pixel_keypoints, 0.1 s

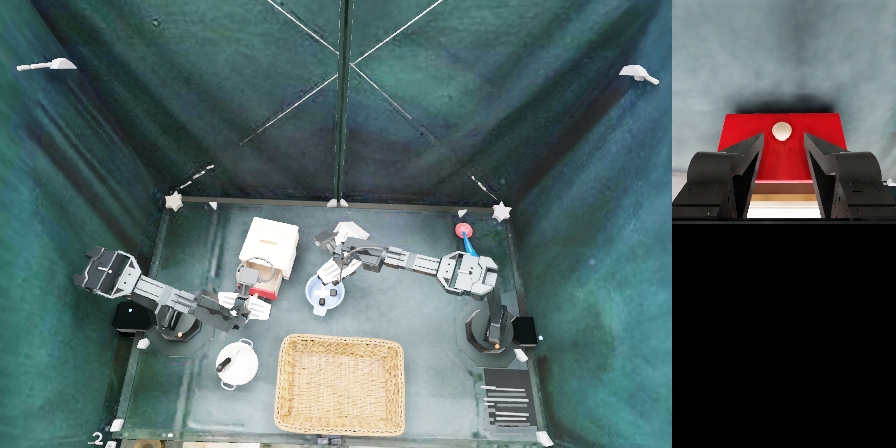R 6 168 1312, -15 51 85, -80 44 -41, 28. L -247 220 1285, 11 -12 99, -97 -22 8, 33. Camera 1317, 2 -43 -90

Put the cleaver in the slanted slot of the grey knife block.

R515555471512576472502586474 L400638458406615464426624460
